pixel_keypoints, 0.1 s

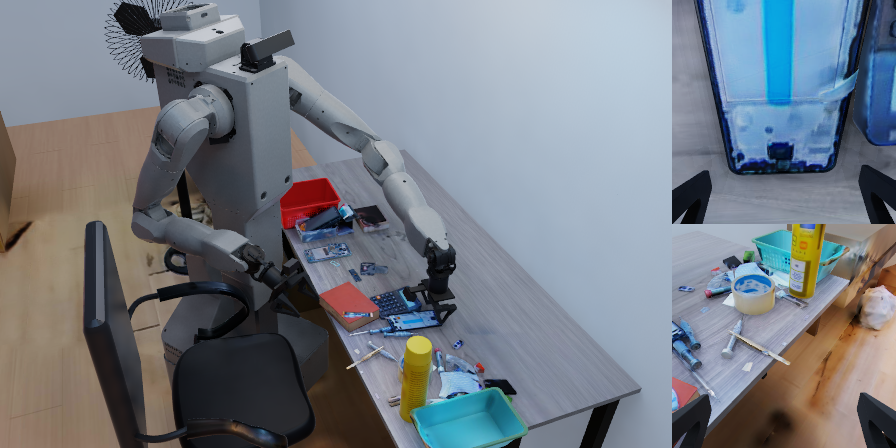R -83 228 1719, 77 59 -25, -56 44 -70, 89. L 303 265 1875, 0 83 56, -27 -54 80, 89. Camera 1309, 0 -83 -56

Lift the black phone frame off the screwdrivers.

R439582500481607498460636502 L601587502591617500605649504
